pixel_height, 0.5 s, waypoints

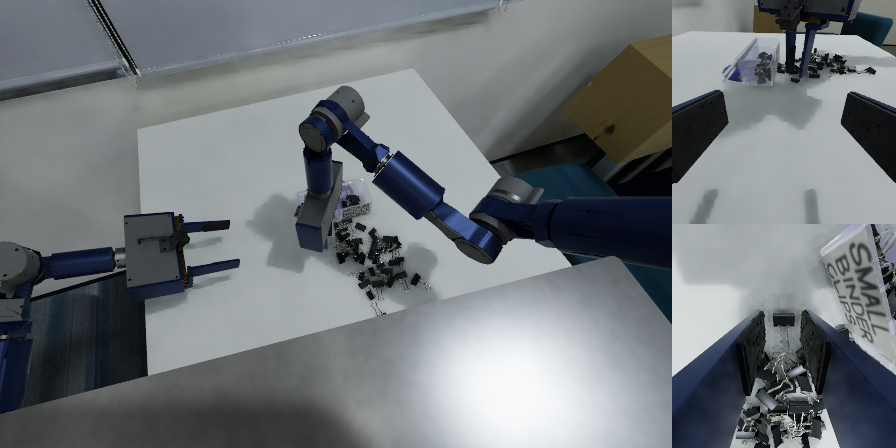R -28 623 345, 0 100 1, 25 -1 97, 26. L -219 570 302, 87 35 34, 36 0 -93, 86. Base. Head -14 58. Camera 655, 0 85 52, 100 0 0

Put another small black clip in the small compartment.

R323243013500500500501 L228244085500500500500 B500500500 E500499
